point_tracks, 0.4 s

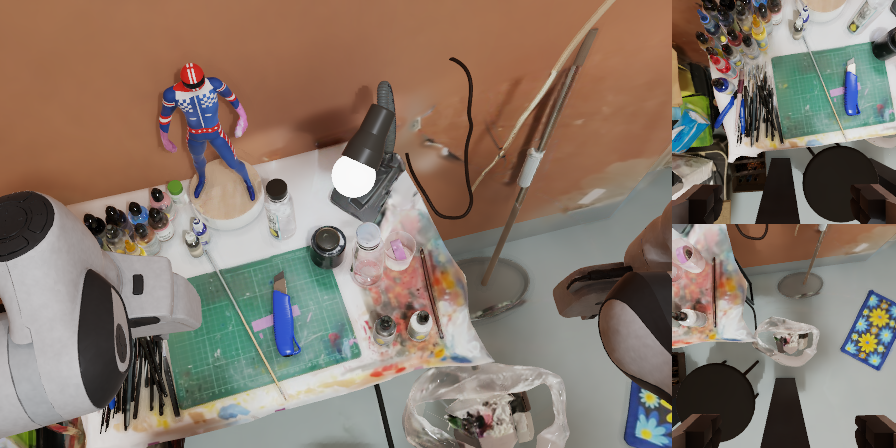R 354 101 780, 0 47 88, 99 -11 6, 75. L -248 130 731, 1 46 89, 99 -12 6, 74. Camera 1020, 0 -47 -88
0: (669.0, 266.7, 0.674)
1: (586.2, 310.9, 0.777)
2: (660.3, 301.5, 0.783)
10: (84.5, 299.8, 0.625)
11: (162.8, 331.0, 0.734)
12: (80.4, 341.7, 0.729)

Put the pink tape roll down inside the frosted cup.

0: (668.9, 266.6, 0.674)
1: (585.3, 311.0, 0.777)
2: (661.0, 301.4, 0.783)
10: (81.7, 327.3, 0.632)
11: (160.9, 353.4, 0.742)
12: (77.2, 364.3, 0.737)
